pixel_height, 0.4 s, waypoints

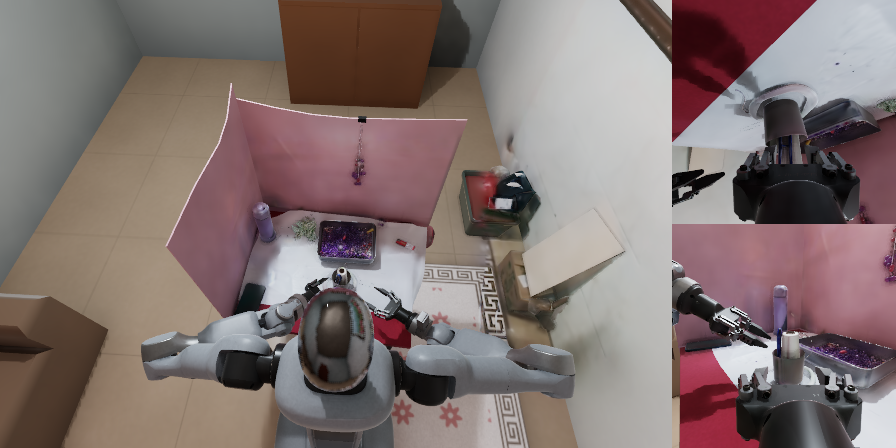R 136 1279 521, -76 18 62, 63 0 78, 67. L -15 1286 573, 56 50 66, -69 -16 71, 41. Camera 1381, 0 83 55, 100 0 0

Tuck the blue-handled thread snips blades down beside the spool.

R370295102500500500501 L322287129500500500519
